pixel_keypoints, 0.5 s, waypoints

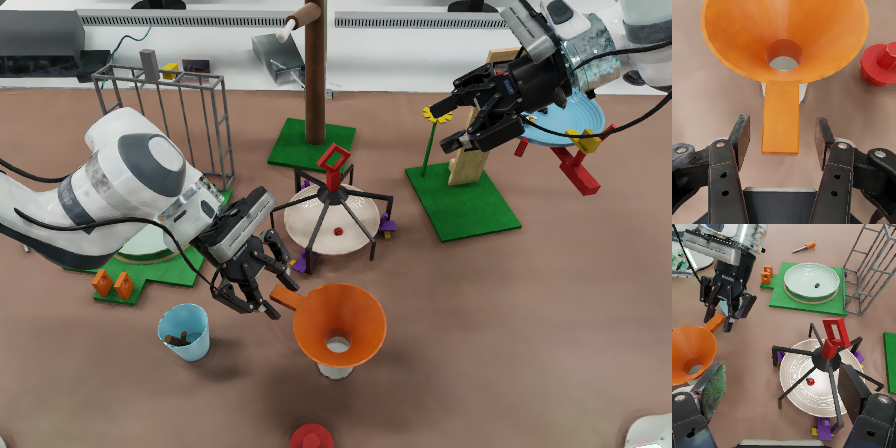R 150 -138 634, -83 38 40, -4 -76 65, 78. L -86 121 685, 61 71 35, -44 67 -60, 50. Camera 728, 3 -65 -76

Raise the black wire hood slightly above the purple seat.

R684298499608390501597331497 L392530491434634493456586489
